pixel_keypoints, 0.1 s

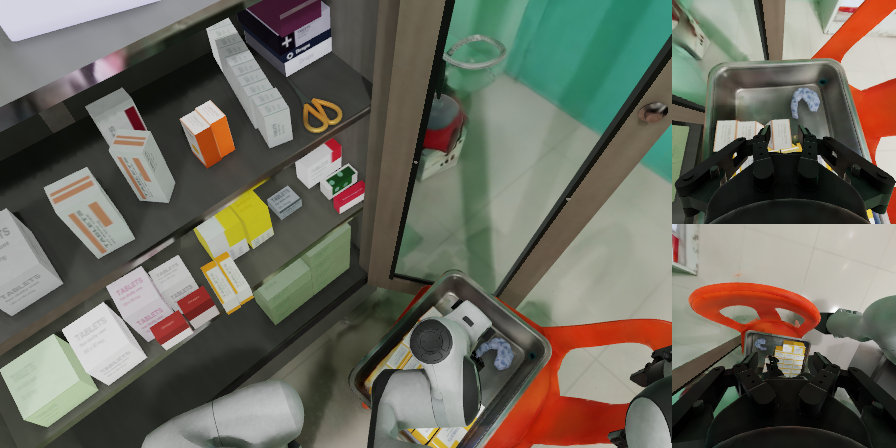R 394 250 659, -1 50 87, -57 71 -42, 85. L 275 267 1071, 38 24 89, 64 63 -44, 44. Camera 1164, 0 -50 -87

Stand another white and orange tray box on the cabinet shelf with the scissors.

R845749500802727500777827500 L621687508637699514613663510
